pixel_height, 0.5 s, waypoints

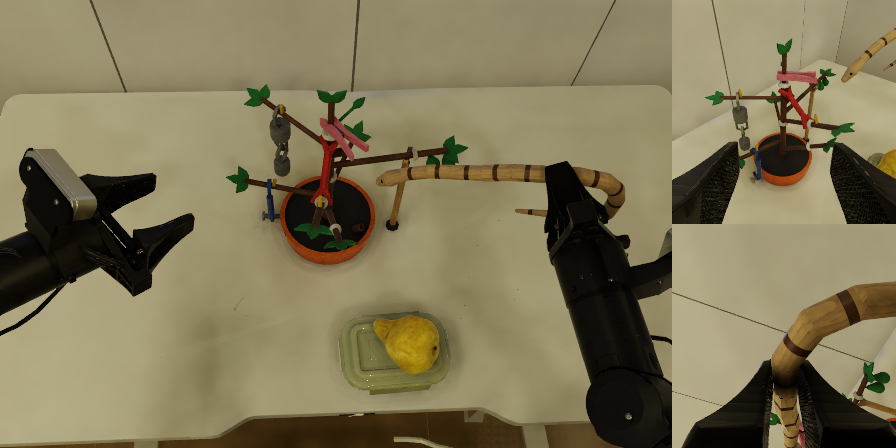R 234 498 341, -11 -2 99, 35 94 6, 16. L -159 536 330, 70 31 65, 68 -1 -73, 60. Camera 855, 2 86 50, 100 -3 0

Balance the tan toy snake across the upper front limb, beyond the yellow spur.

R358235270479480551484 L163205319500500500501
